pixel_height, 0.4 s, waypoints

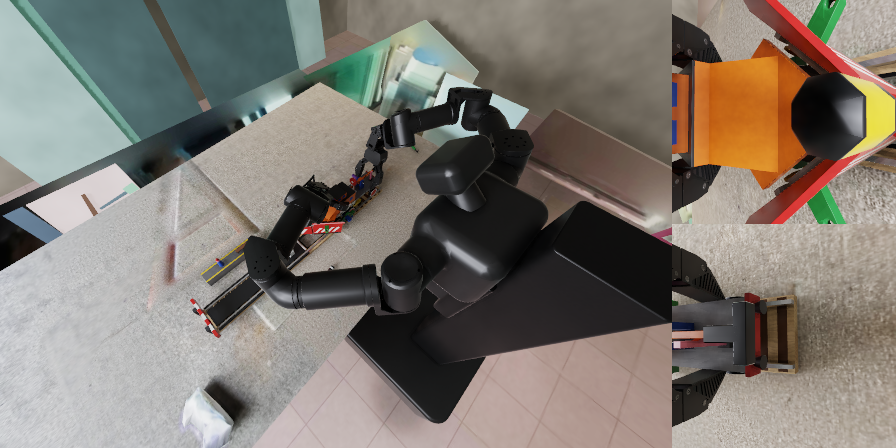R 124 914 774, -24 94 -24, 70 0 -72, 76. L 10 882 663, 51 70 50, -70 -1 72, 80. Camera 996, -1 85 52, 100 1 0

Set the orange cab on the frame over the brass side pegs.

R365183081500500500492 L340199112499500500498
